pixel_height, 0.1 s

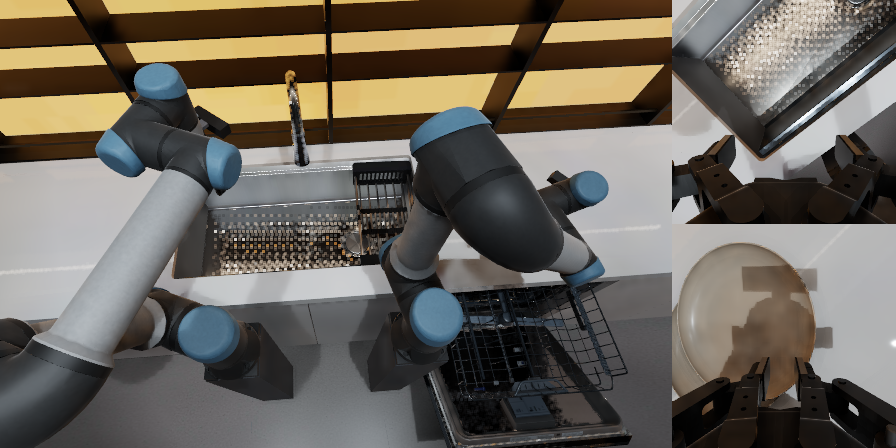R 550 925 535, 2 96 30, 76 17 -62, 23. L -310 711 510, -3 100 -1, 81 1 -59, 85. Camera 1027, 0 87 48, 100 0 0

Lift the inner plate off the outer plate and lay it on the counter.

R528220098504506505501
